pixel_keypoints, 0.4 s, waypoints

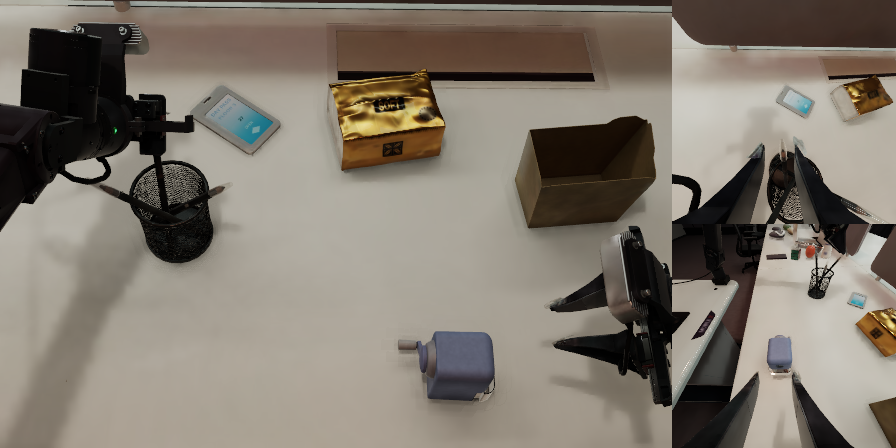R 223 98 764, -88 22 42, 3 -86 51, 33. L -214 -116 872, 18 -21 96, 98 6 -17, 34. Camera 866, 3 -50 -87

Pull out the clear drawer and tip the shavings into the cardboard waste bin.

R828666594712743574703639586 L243391441327374445284366448
